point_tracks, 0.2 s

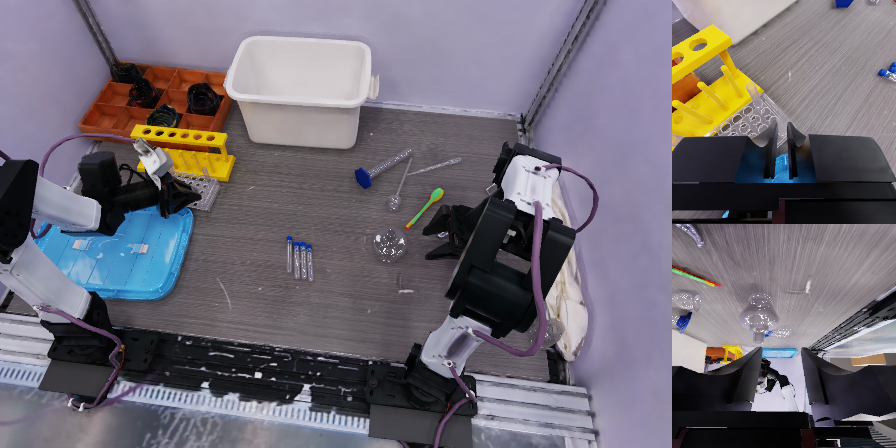R 187 38 808, -38 49 79, -2 84 -54, 51. L -322 -71 950, 79 -30 54, 57 70 -44, 11. Camera 828, 0 -53 -85
0: (472.4, 212.0, 0.714)
1: (431.2, 228.4, 0.827)
2: (434.9, 260.2, 0.789)
10: (139.3, 208.0, 0.886)
11: (197.1, 197.4, 0.943)
12: (191.4, 188.5, 0.957)

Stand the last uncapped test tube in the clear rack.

0: (472.3, 212.1, 0.714)
1: (431.2, 228.6, 0.827)
2: (434.9, 260.2, 0.789)
10: (139.3, 207.9, 0.886)
11: (199.0, 200.4, 0.939)
12: (189.7, 185.6, 0.961)
